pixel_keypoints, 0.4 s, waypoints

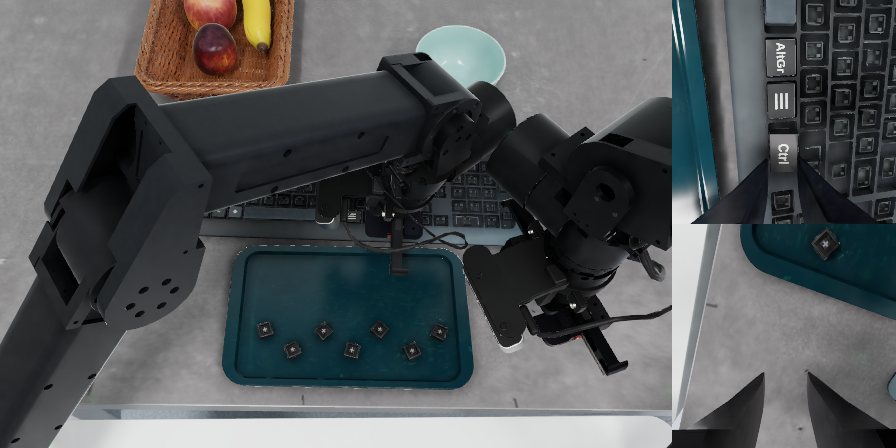R 196 85 568, 2 50 87, -32 -82 48, 24. L 59 -13 685, -10 25 96, 5 -96 26, 14. Camera 623, 0 -48 -87

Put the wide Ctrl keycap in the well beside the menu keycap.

R742549500708656503689602499 L573439504550470502549504505
